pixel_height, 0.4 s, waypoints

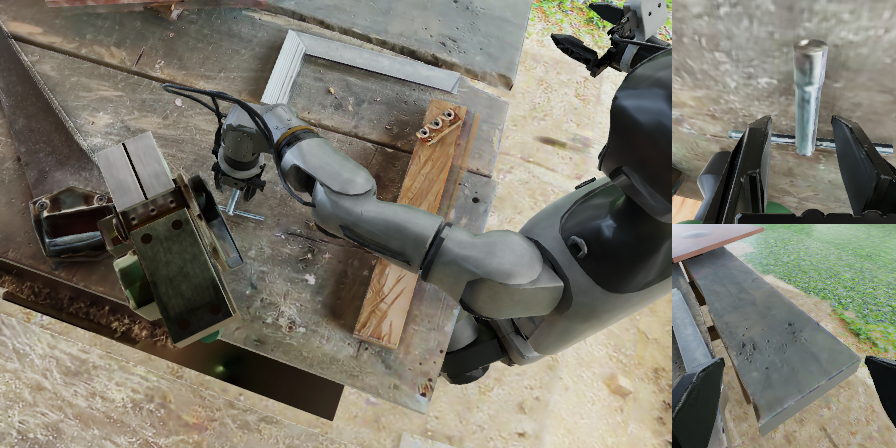R 355 684 563, -63 29 72, 75 2 66, 82. L -156 808 348, -25 96 -12, 93 21 -30, 34. Camera 828, 0 94 34, 100 0 0

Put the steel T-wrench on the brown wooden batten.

R578023145 L236193015500500498466
